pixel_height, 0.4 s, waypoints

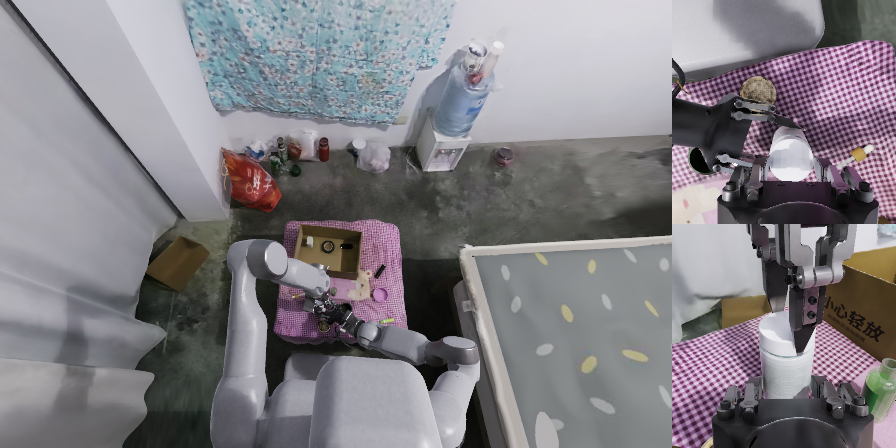R -51 1419 325, -71 50 49, 57 0 83, 50. L -46 1346 324, 0 100 0, -97 0 26, 48. Camera 1446, 2 89 46, 100 -2 0

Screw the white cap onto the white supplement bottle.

R317305031501500500496 L318302100500590500456
